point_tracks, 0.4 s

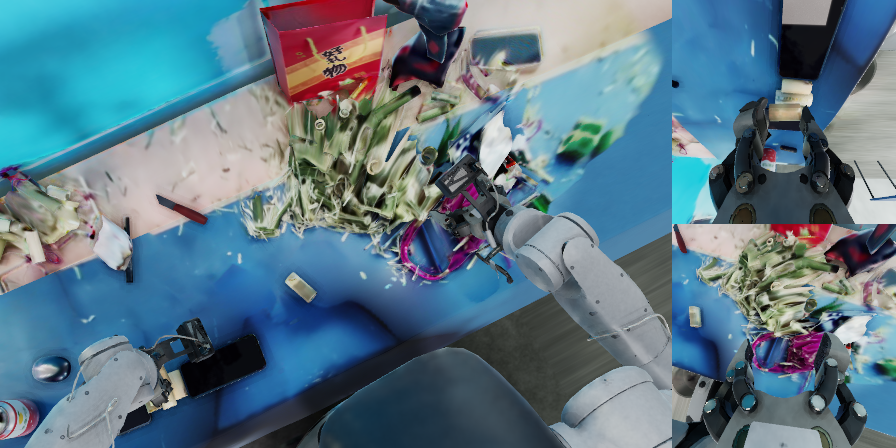R 202 -47 1140, -48 -36 80, 74 -65 15, 90. L -312 271 1166, 0 22 98, 49 85 -19, 41. Camera 1276, 0 -23 -97
0: (499.4, 221.3, 1.043)
1: (429.6, 217.5, 1.131)
2: (474.6, 176.5, 1.148)
10: (141.0, 377.7, 1.048)
11: (168.0, 392.5, 1.160)
12: (153.0, 361.6, 1.171)

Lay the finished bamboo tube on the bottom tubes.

0: (499.2, 221.3, 1.043)
1: (429.4, 217.5, 1.131)
2: (474.7, 176.4, 1.148)
10: (141.3, 383.1, 1.051)
11: (166.0, 395.1, 1.163)
12: (155.6, 369.2, 1.173)
